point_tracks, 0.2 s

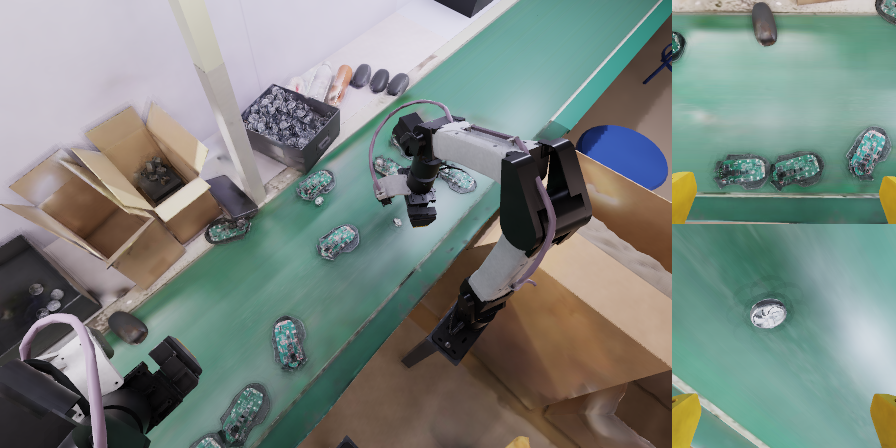R 185 -48 862, 0 48 88, -13 -87 48, 87. L -249 208 442, -33 11 94, 70 -64 32, 94. Camera 811, 0 -47 -88
0: (422.5, 174.6, 0.757)
1: (417.0, 223.4, 0.837)
2: (406.9, 186.4, 0.888)
10: (111.3, 432.5, 0.329)
11: (175.6, 355.4, 0.460)
12: (95.4, 427.4, 0.424)

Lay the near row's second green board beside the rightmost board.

0: (414.3, 185.5, 0.733)
1: (412.4, 233.8, 0.815)
2: (395.4, 195.8, 0.863)
10: (111.3, 432.6, 0.329)
11: (175.6, 355.3, 0.460)
12: (95.3, 427.4, 0.424)
